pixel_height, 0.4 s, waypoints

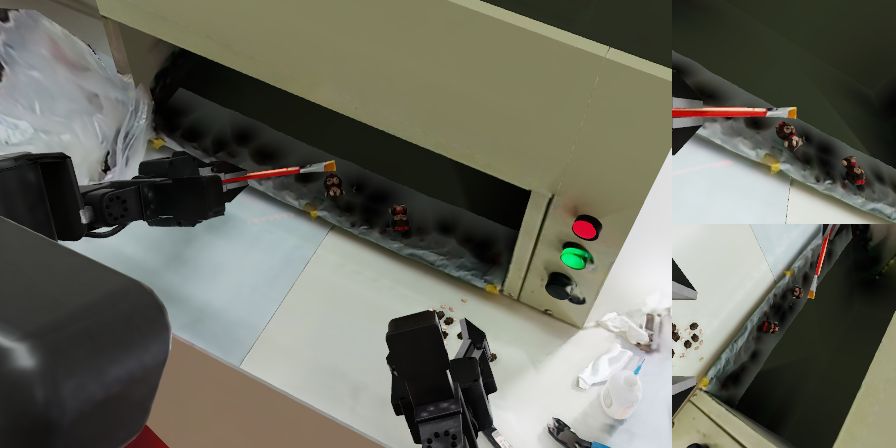R 104 844 417, 2 49 87, 95 -28 13, 58. L -129 899 667, 63 52 57, 11 66 -74, 6. Camera 956, 0 83 56, 100 0 0

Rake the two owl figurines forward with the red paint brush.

R418290089504513514501 L184210057459501493494
